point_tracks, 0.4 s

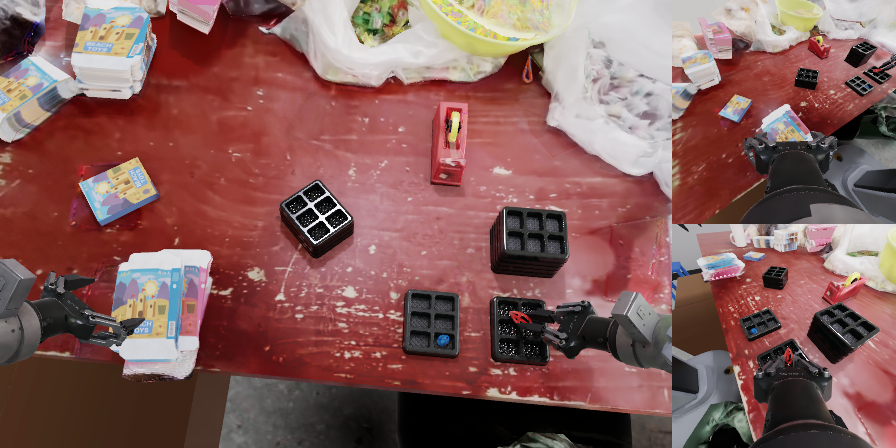R 318 162 1010, -53 0 85, 58 -74 36, 18. L -320 111 886, 33 -6 94, 81 52 -25, 102. Camera 1010, 0 -44 -90
0: (587.8, 331.2, 0.908)
1: (519.6, 329.3, 1.003)
2: (530.1, 311.4, 1.017)
10: (57.1, 315.3, 0.773)
11: (149.7, 322.3, 0.871)
12: (90.2, 276.5, 0.902)

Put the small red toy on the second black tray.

0: (587.3, 331.7, 0.911)
1: (517.6, 332.9, 1.005)
2: (531.8, 308.8, 1.023)
10: (57.1, 315.2, 0.773)
11: (149.8, 322.3, 0.871)
12: (90.2, 276.5, 0.902)
